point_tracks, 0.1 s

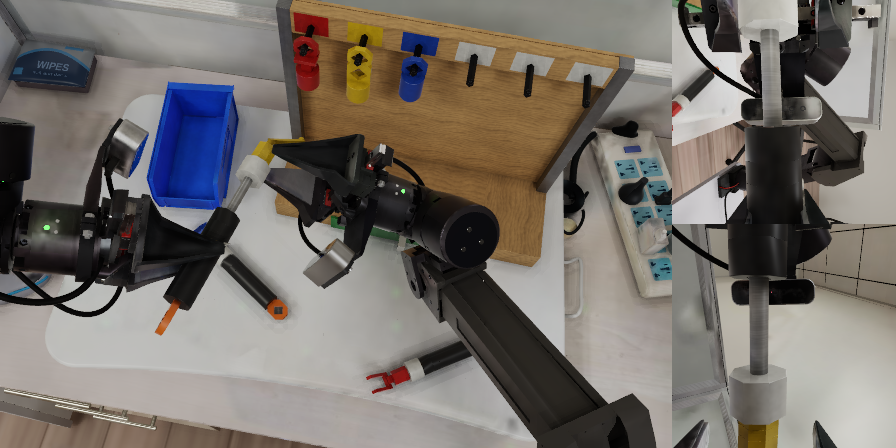R -57 -59 567, -91 -28 -32, 41 -34 -85, 50. L -112 26 508, 91 10 40, 41 -34 -85, 24. Camera 817, 0 -41 -91
0: (385.7, 199.4, 0.606)
1: (265.4, 178.0, 0.597)
2: (288.8, 146.5, 0.537)
10: (53.4, 241.7, 0.461)
11: (212.1, 246.7, 0.490)
12: (200.9, 261.7, 0.527)

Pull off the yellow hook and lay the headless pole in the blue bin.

0: (380.1, 196.9, 0.605)
1: (260.1, 173.5, 0.597)
2: (283.5, 141.4, 0.537)
10: (53.3, 241.9, 0.461)
11: (208.9, 251.2, 0.500)
12: (203.8, 258.0, 0.517)
